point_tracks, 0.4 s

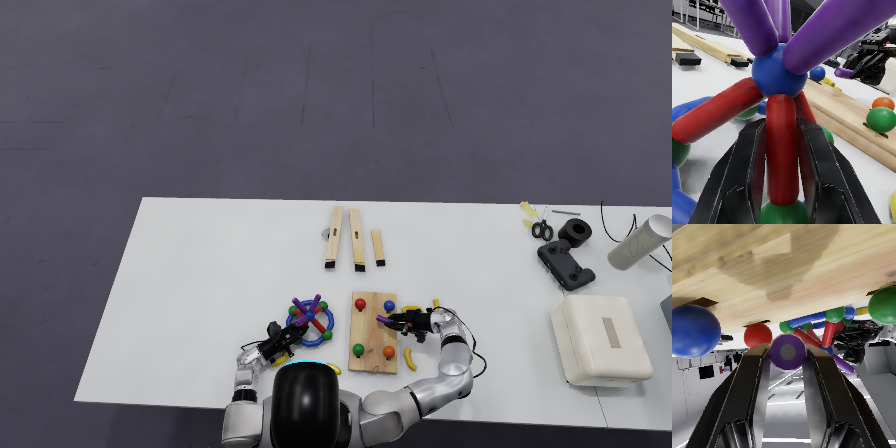R 150 276 1146, -78 14 61, -40 65 -65, 17. L -92 290 1157, 83 -48 30, 53 48 -70, 17. Camera 1184, 0 -54 -84
0: (428.2, 322.1, 1.073)
1: (391.2, 316.4, 1.158)
2: (387.1, 326.9, 1.134)
10: (266.9, 349.8, 1.122)
11: (306.9, 330.1, 1.145)
12: (300.8, 321.6, 1.170)

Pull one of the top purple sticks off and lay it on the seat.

0: (429.1, 322.0, 1.088)
1: (391.1, 321.1, 1.165)
2: (389.4, 326.9, 1.152)
10: (266.9, 349.8, 1.122)
11: (305.5, 328.1, 1.150)
12: (302.2, 323.5, 1.164)
